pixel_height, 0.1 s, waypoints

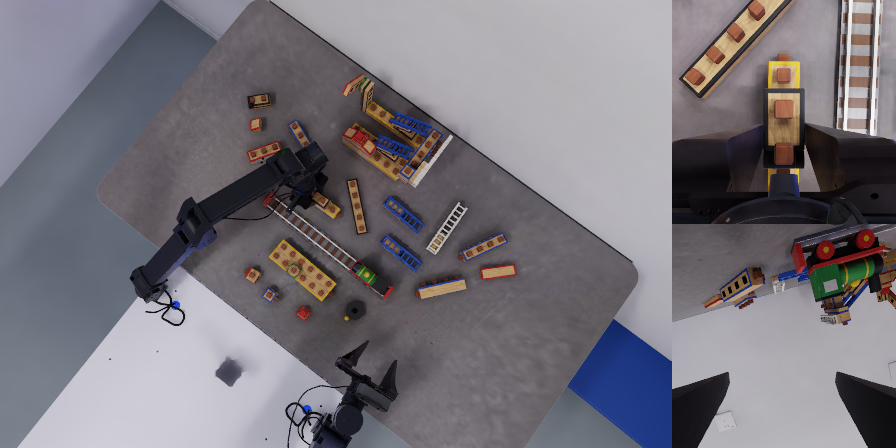R 99 1383 -144, 51 18 84, -80 -28 54, 88. L -63 1462 267, 29 94 -20, -59 1 -81, 31. Camera 1526, -1 99 13, 100 1 0

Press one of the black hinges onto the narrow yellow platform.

L315198054499500502469
